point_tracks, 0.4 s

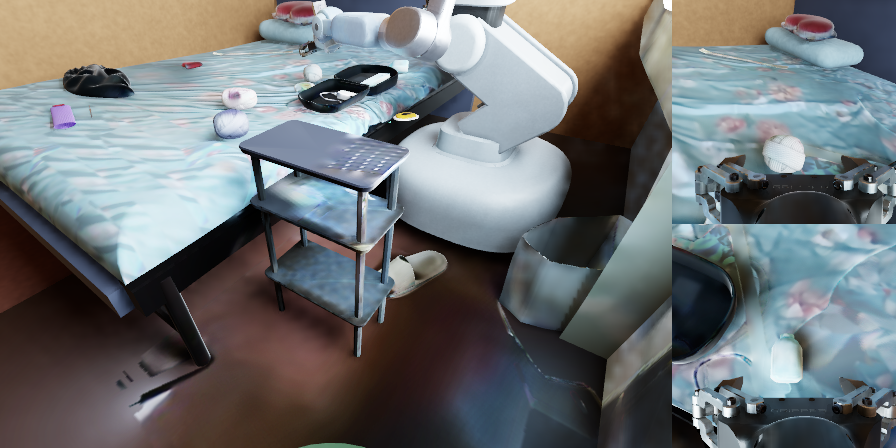R 328 -796 1445, -39 68 63, 20 -60 77, 103. L -70 -639 1280, -18 -21 96, 96 -27 12, 103. Camera 407, -2 -79 -61
0: (429.5, 4.9, 1.369)
1: (413.3, 38.1, 1.397)
2: (414.1, 33.1, 1.492)
10: (321.7, 43.5, 1.165)
11: (333.1, 49.7, 1.287)
12: (301.3, 56.7, 1.273)

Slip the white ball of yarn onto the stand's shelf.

0: (429.5, 4.8, 1.369)
1: (413.3, 38.1, 1.397)
2: (414.1, 33.1, 1.492)
10: (318.1, 48.4, 1.220)
11: (330.7, 59.0, 1.346)
12: (299.4, 61.2, 1.330)
